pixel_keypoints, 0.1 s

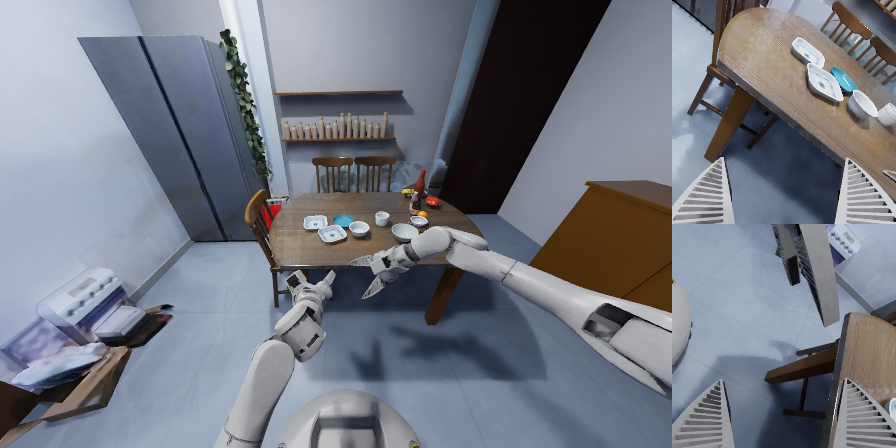R 82 213 717, -61 52 60, -37 -86 36, 119. L -62 224 705, 3 5 100, 77 -64 1, 119. Base. Camera 689, -2 -83 -56

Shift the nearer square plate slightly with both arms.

R545566500528608503515560497 L479605500497572500471606500 B510500500
